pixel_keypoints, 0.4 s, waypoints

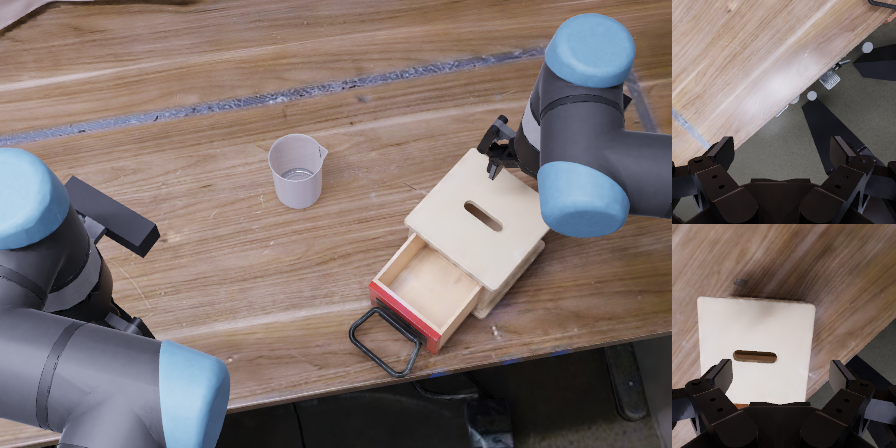R 232 -38 1041, 0 42 91, 79 56 -26, 85. L -236 105 855, -2 43 90, 85 48 -21, 85. Camera 1117, 0 -43 -90

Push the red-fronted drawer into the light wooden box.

R676392580627427572692497571 L234591500
